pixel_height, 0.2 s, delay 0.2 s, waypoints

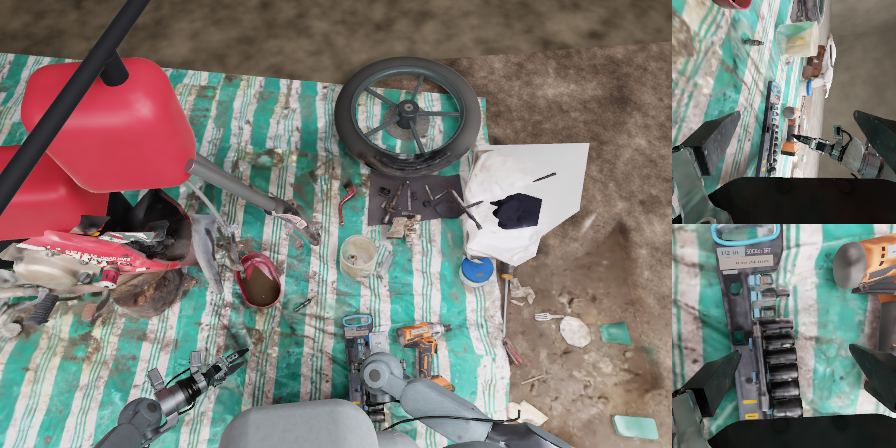R 92 1395 245, 5 97 23, 100 -5 3, 101. L -268 1311 254, 76 32 57, 29 -95 14, 101. Camera 1485, -2 90 44, 100 2 0

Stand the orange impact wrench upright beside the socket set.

R414356119447516479501 L246356174501500499500
